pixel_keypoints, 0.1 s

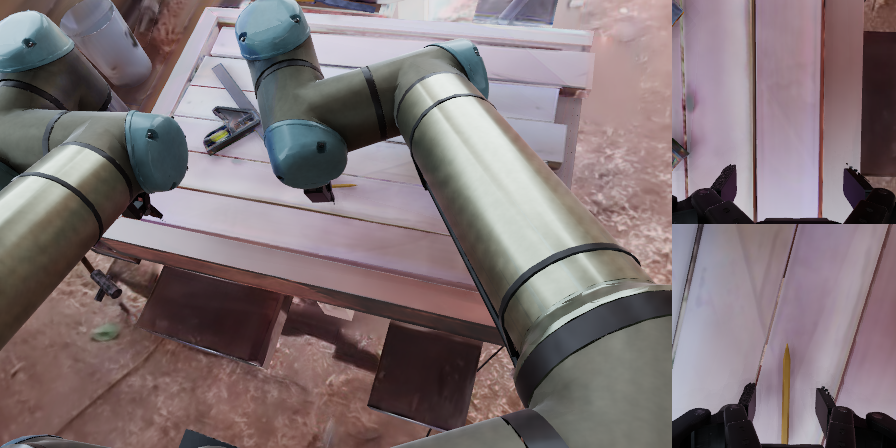R -13 -67 759, 18 44 88, -5 90 -44, 52. L -268 -52 762, 18 44 88, -27 88 -38, 87. Camera 768, -16 -43 -89

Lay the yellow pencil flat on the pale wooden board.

R477373504493413502492466505 L293387500320497499349408501
